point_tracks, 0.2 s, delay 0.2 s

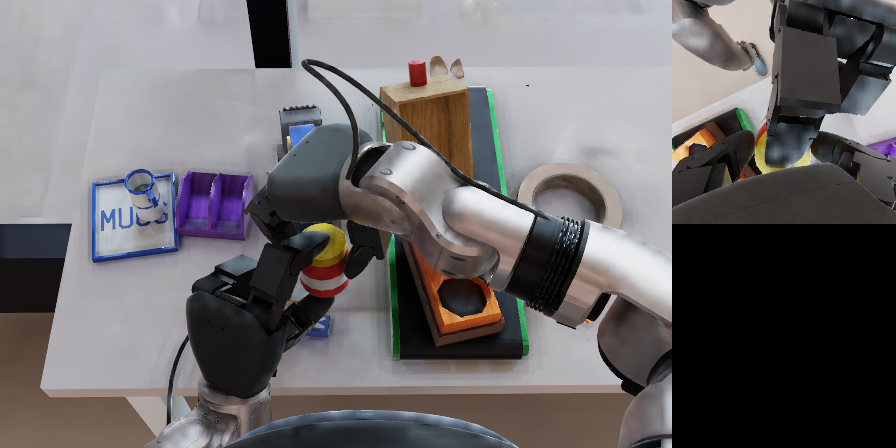R -12 25 636, 2 66 75, -91 -30 29, 44, tips -13 50 128, -14 102 126, -47 34 57. L -12 40 635, 80 -47 38, -4 -67 -74, 68, tips 32 38 121, 33 115 127, 51 33 44. Camera 694, 0 -51 -86
0: (315.7, 149.2, 0.546)
1: (355.9, 265.3, 0.626)
2: (288.1, 241.8, 0.645)
3: (-0.013, 0.050, 0.128)
4: (-0.014, 0.102, 0.126)
5: (-0.047, 0.034, 0.057)
10: (198.6, 346.2, 0.589)
11: (319.0, 237.1, 0.602)
12: (324.6, 301.7, 0.667)
13: (0.032, 0.038, 0.121)
14: (0.033, 0.115, 0.127)
15: (0.051, 0.033, 0.044)

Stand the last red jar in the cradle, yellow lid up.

0: (417.0, 167.1, 0.534)
1: (410.8, 271.8, 0.624)
2: (387.6, 265.4, 0.627)
10: (127.0, 383.4, 0.564)
11: (253.1, 265.3, 0.576)
12: (266.5, 335.0, 0.645)
